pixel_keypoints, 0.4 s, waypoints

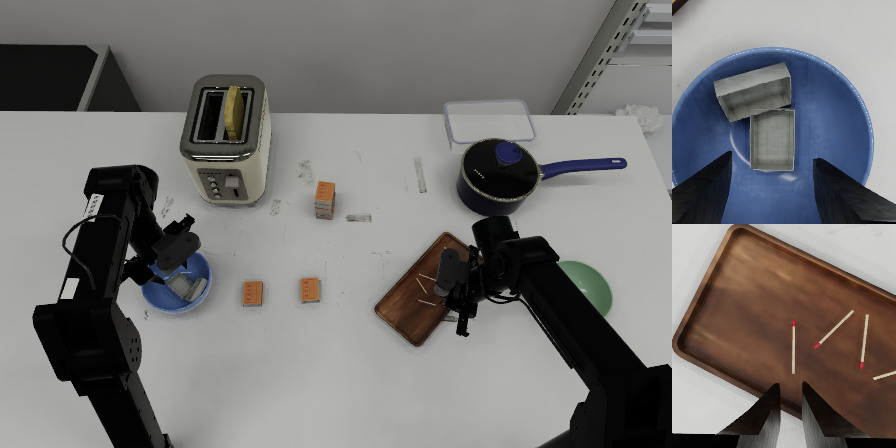R 211 146 902, -36 38 85, 28 -82 49, 12. L -313 90 889, 12 61 78, -65 64 -40, 47. Camera 902, 1 -50 -87

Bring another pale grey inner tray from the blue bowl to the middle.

R647587500607622502610603499 L323539561334603558357573554
